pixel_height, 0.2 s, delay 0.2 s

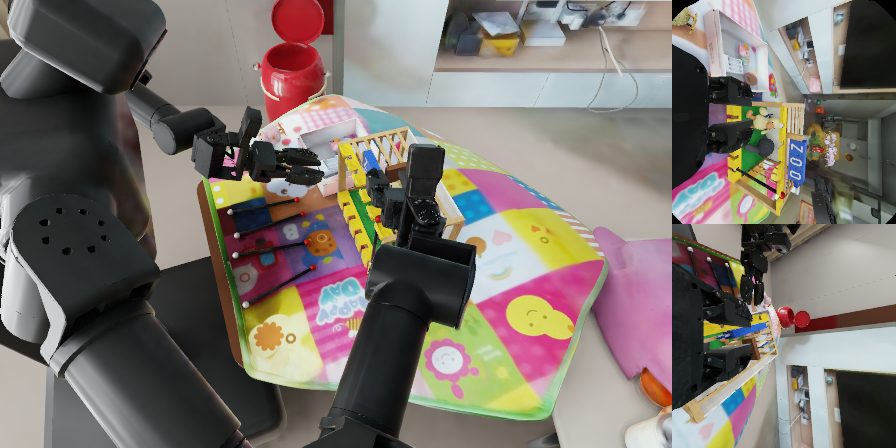R 108 598 520, -7 41 91, 100 9 4, 33. L -42 729 654, 90 38 20, 24 -7 -97, 27. Camera 915, 0 83 56, 100 0 0

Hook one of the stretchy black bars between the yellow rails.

R389160332493523506502 L306200141470519533497
